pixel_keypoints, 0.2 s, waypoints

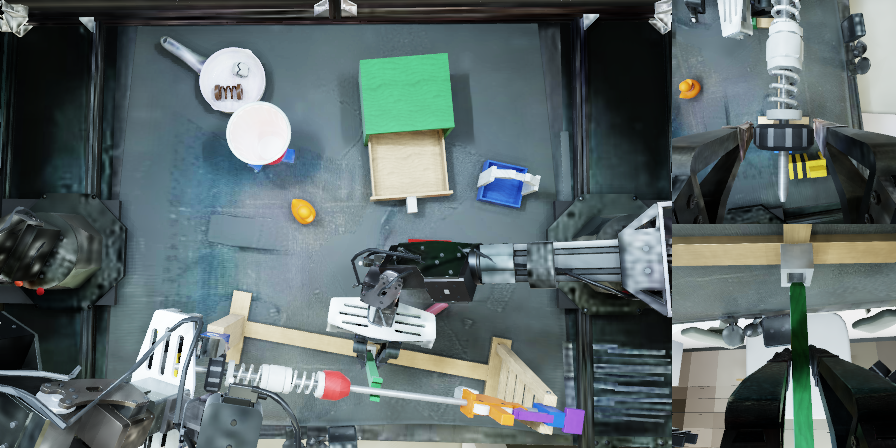R 53 214 733, -10 71 69, 98 17 -3, 12. L -133 167 531, 34 12 93, -16 98 -7, 45. Camera 846, -2 -7 -100

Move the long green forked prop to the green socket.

R549629501529695500541699501 L305758500381736503383709497
